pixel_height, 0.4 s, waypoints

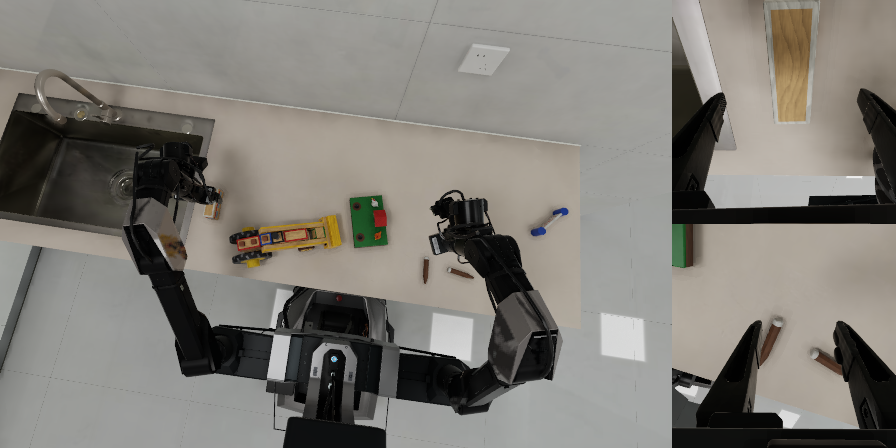R 279 795 113, -3 97 26, 96 -4 28, 46. L -400 868 236, -2 100 1, 99 2 -12, 83. Camera 950, -1 98 19, 100 1 0

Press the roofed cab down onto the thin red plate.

R442237155500500500501 L206200072500498499501
